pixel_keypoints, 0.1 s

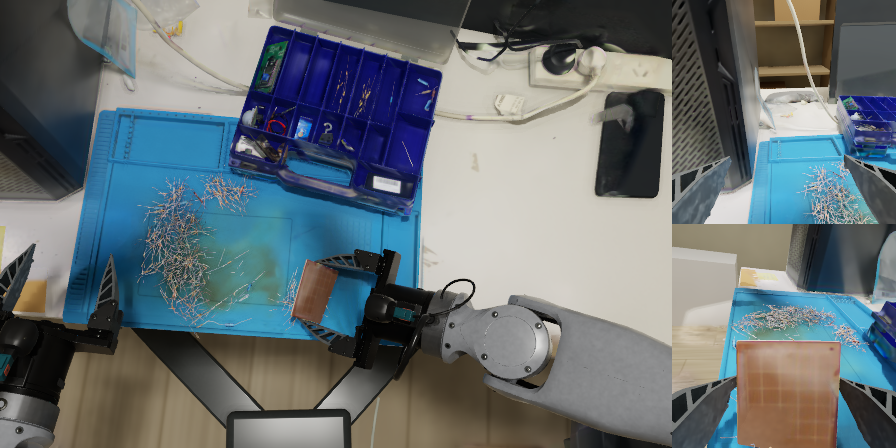R -26 85 813, -89 -20 41, 27 -95 13, 71. L -286 40 710, 10 -86 50, 99 13 3, 83. Camera 858, 6 -26 -96

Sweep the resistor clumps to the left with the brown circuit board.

R540625500446617503457558497 L203714500
